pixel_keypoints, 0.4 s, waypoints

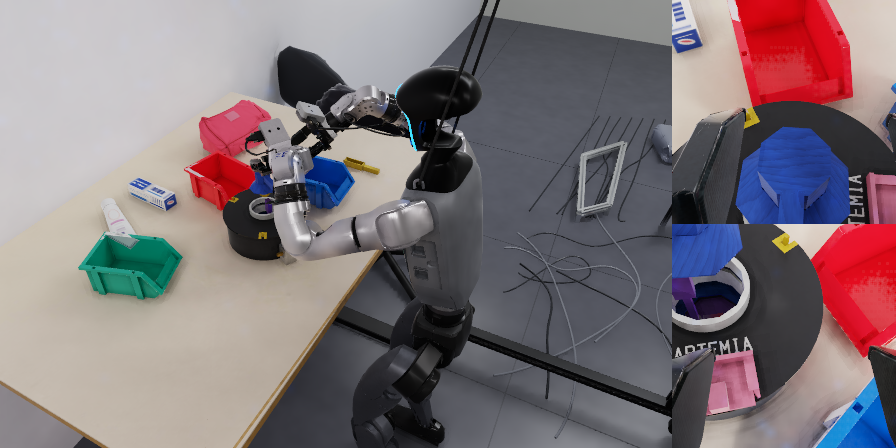R -96 -170 1301, -79 59 17, -36 -66 66, 59. L -159 -140 1222, -51 -10 85, 83 -33 46, 56. Camera 881, 0 -77 -64

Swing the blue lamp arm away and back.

R488342477457410476444379478 L448413495443405497410421496
